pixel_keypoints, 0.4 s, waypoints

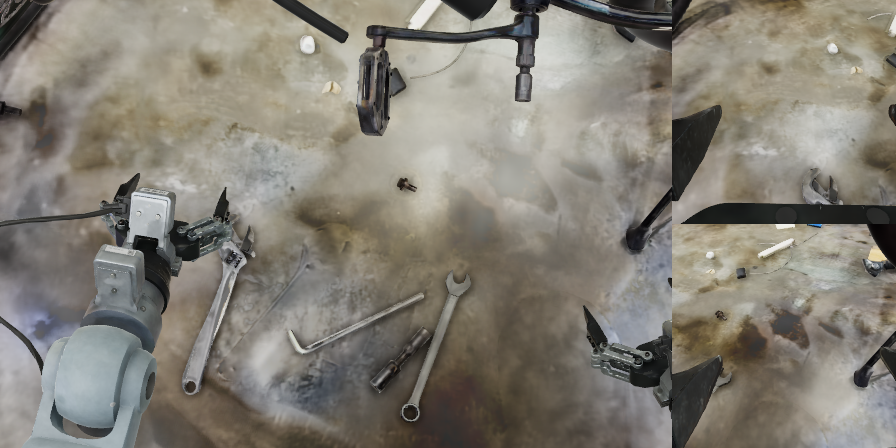R 324 77 1100, -24 -64 73, 95 -29 6, 101. L -178 -49 1141, 14 -65 74, 99 16 -5, 101. Camera 1332, 0 -21 -98

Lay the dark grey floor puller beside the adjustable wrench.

L444543515532479507437435524
